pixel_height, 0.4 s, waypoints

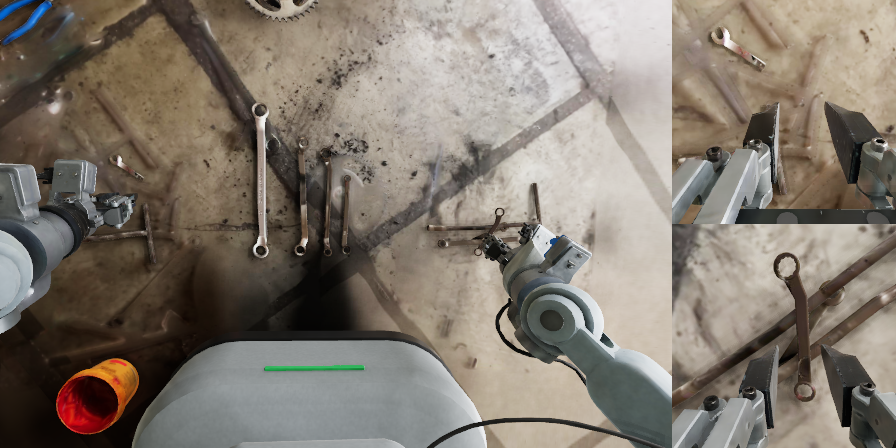R 378 743 -66, 16 95 27, 87 0 -50, 30. L -321 637 21, 1 96 28, 100 0 -2, 30. Camera 789, 6 100 -4, 100 -6 0

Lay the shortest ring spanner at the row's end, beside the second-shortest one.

R488238018499500499501 L125196152500500500501
